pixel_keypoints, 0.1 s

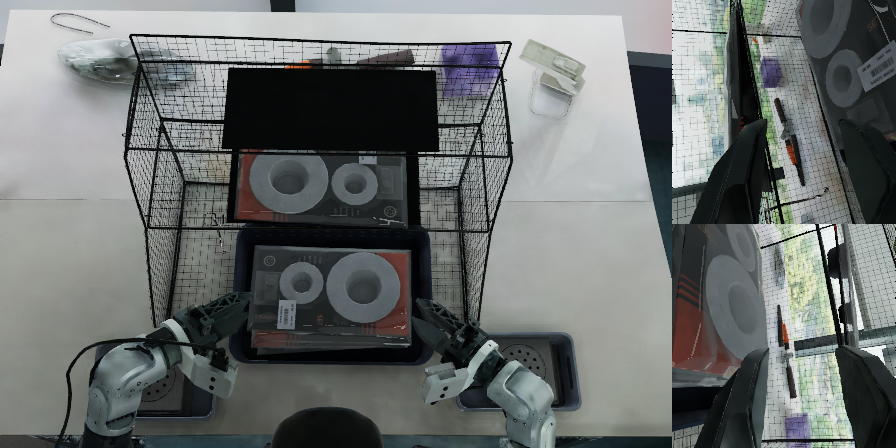R 118 126 978, -72 -55 41, 9 -67 -74, 39. L -126 114 954, 75 -36 56, -22 65 73, 40. Camera 1147, 1 -39 -92

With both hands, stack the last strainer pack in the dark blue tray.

R650694496579622497588587489 L322656506395607505399573507
